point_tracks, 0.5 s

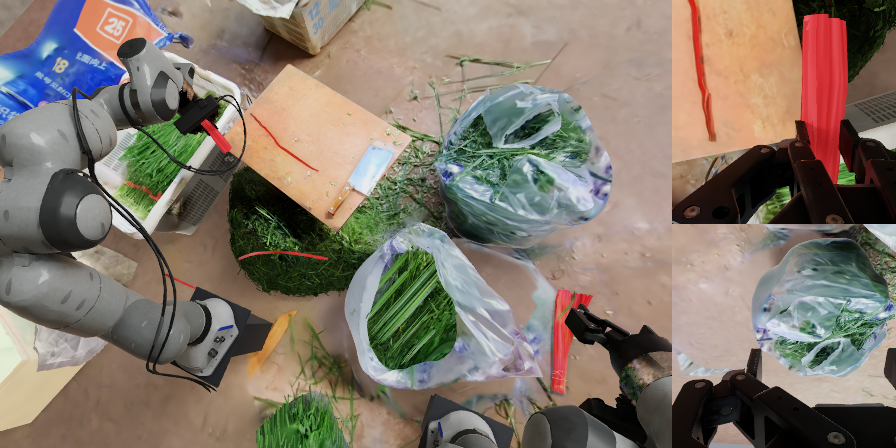R 444 154 571, 33 -21 92, -91 -32 26, 88. L -387 -294 1088, 16 26 95, -77 63 -4, 26. Camera 1444, -17 -26 -95
0: (645.4, 360.8, 0.460)
1: (648.0, 332.3, 0.557)
2: (574.0, 306.5, 0.585)
10: (188.9, 106.0, 0.974)
11: (204.7, 133.3, 1.087)
12: (216.6, 123.9, 1.089)

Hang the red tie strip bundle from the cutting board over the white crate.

10: (165.6, 105.5, 0.995)
11: (187.6, 130.2, 1.108)
12: (191.5, 125.2, 1.110)
